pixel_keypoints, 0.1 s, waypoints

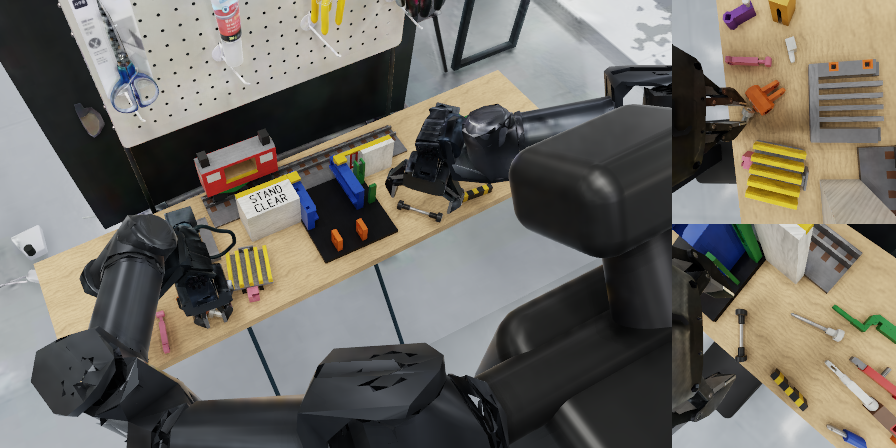R 168 -38 1170, 0 57 82, 94 29 -20, 106. L -215 162 1043, 0 56 83, 93 -31 21, 25. Camera 1080, 0 -56 -83

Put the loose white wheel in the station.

R592414500553458501617486500 L365589499390631499366644498
